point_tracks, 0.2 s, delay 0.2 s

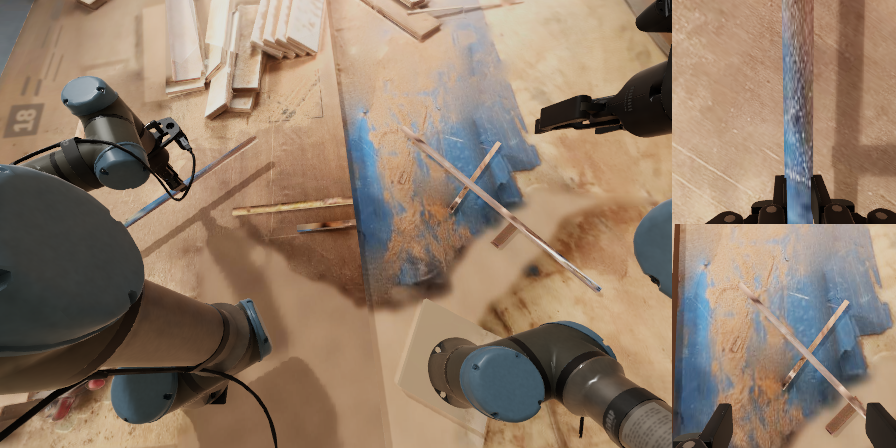R 351 -147 437, 0 -10 99, 100 1 0, 87. L -419 -106 773, 2 36 93, 65 70 -29, 18. Camera 755, 0 -36 -93
0: (653.2, 102.5, 0.317)
1: (531.6, 127.3, 0.437)
2: (602.2, 127.6, 0.436)
10: (152.8, 159.4, 0.661)
11: (183.9, 189.5, 0.767)
12: (176.8, 180.1, 0.778)

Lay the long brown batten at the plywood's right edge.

10: (218.7, 159.4, 0.666)
11: (237.2, 188.0, 0.774)
12: (236.0, 181.8, 0.781)
